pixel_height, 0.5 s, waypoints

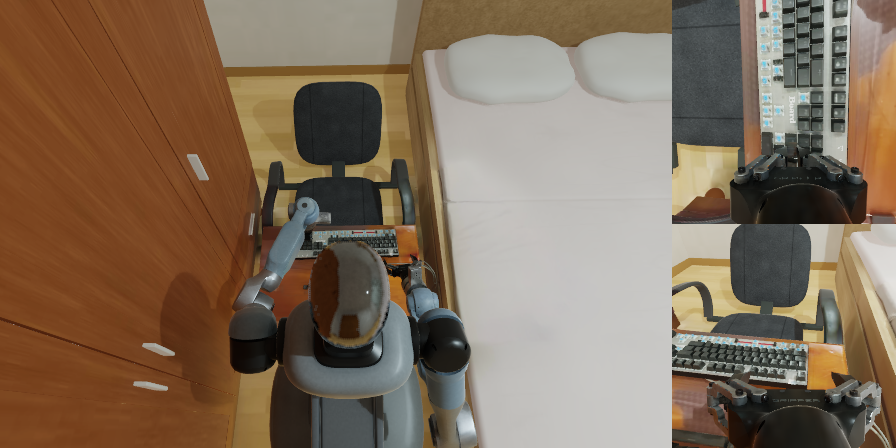R 215 1386 578, -14 60 79, 99 2 16, 104. L -134 1458 695, -5 99 13, 0 13 -99, 14. Camera 1526, -1 89 46, 100 1 0

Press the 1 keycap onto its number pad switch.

L310234059489498502495
